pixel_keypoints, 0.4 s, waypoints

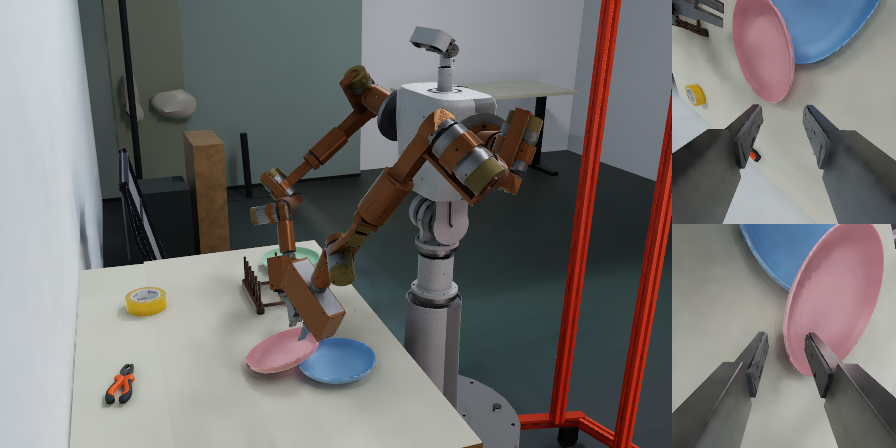R -106 239 1772, 12 97 -22, -43 -15 -89, 27. L -83 231 1509, -31 68 66, 53 70 -48, 29. Camera 906, 0 -94 -34

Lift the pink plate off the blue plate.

R457589496466658494458658497 L478606500469671499456641501
